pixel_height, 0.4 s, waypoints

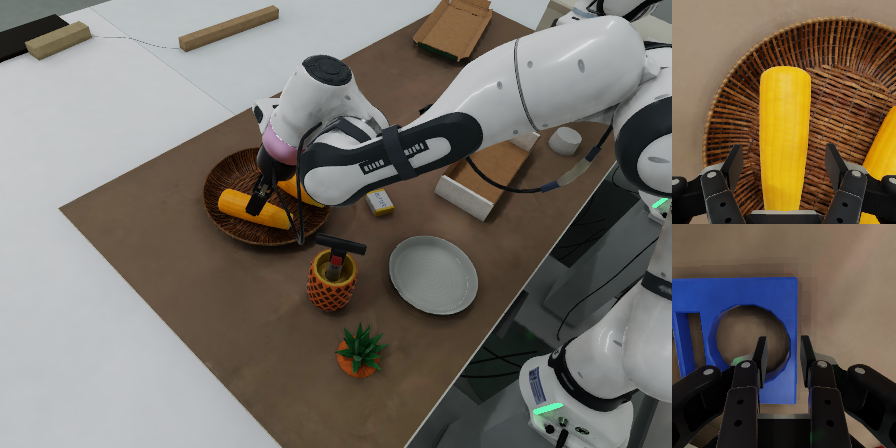R 759 716 1133, 1 98 -20, -98 5 20, 30. L -65 688 578, -30 95 8, 25 -1 97, 71. Camera 761, 11 79 61, 99 -13 0

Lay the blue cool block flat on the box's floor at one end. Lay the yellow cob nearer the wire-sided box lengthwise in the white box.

R553088044500499506501 L254198070499502500501
